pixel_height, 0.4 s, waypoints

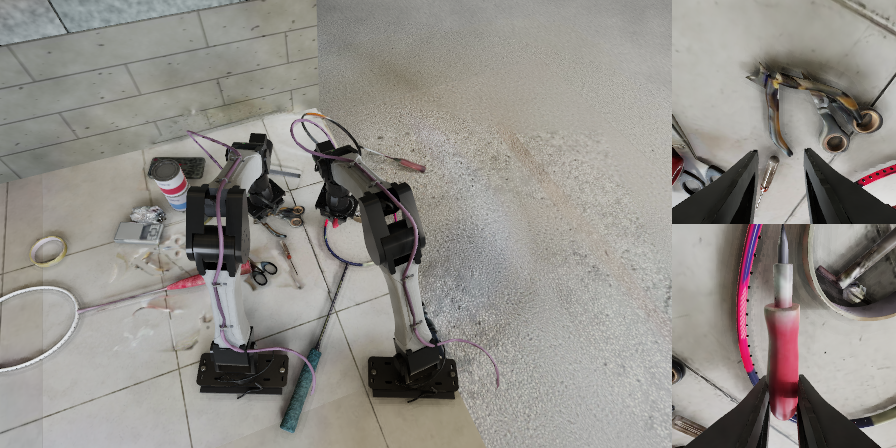R 17 923 566, 0 100 -1, 95 0 -30, 16. L -166 900 564, 5 100 2, 71 -4 70, 30. Camera 970, 1 86 51, 100 -2 0

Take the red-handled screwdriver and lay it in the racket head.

R337220048500500499484 L266217066498499505499
